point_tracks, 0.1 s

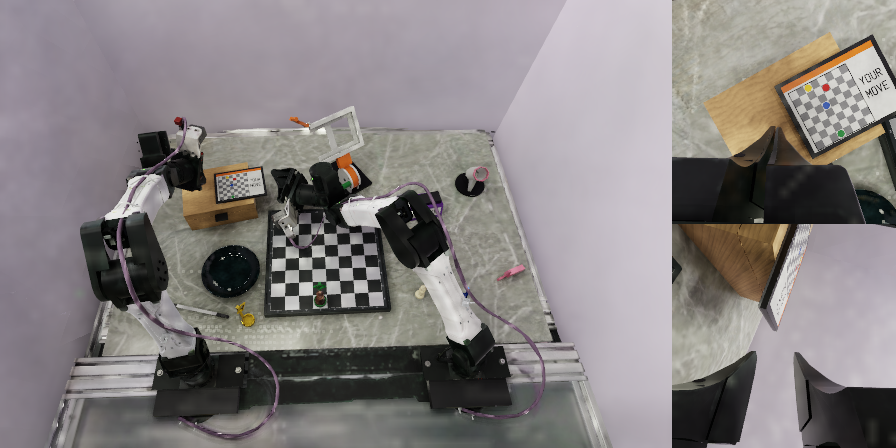R -165 -124 1067, -91 -15 38, -28 -45 -85, 38. L -360 -124 1023, 19 -29 94, 96 25 -12, 0. Camera 953, 2 -52 -86
0: (315.4, 184.2, 1.022)
1: (281.4, 185.2, 1.092)
2: (272.8, 173.7, 1.043)
10: (175.6, 186.7, 0.910)
11: (205.2, 178.6, 1.022)
12: (198.3, 176.9, 1.024)

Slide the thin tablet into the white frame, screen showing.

0: (314.0, 186.6, 1.020)
1: (279.5, 187.9, 1.089)
2: (270.8, 176.7, 1.038)
10: (175.6, 186.7, 0.910)
11: (205.2, 178.5, 1.022)
12: (198.4, 176.8, 1.024)
